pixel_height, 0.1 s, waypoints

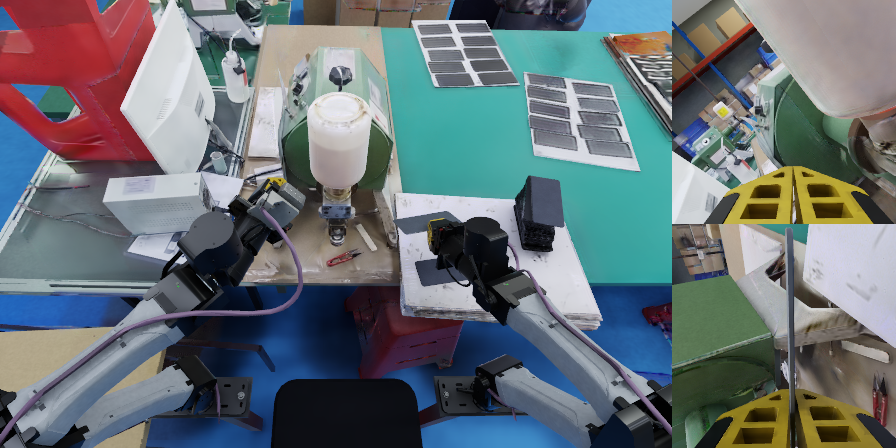R 234 671 436, -28 45 85, 4 89 -46, 2. L -87 487 401, 38 -2 92, 76 58 -30, 0. Camera 868, 2 84 55, 100 -2 0

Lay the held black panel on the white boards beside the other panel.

R438215179490508493498 L274170393485502480500
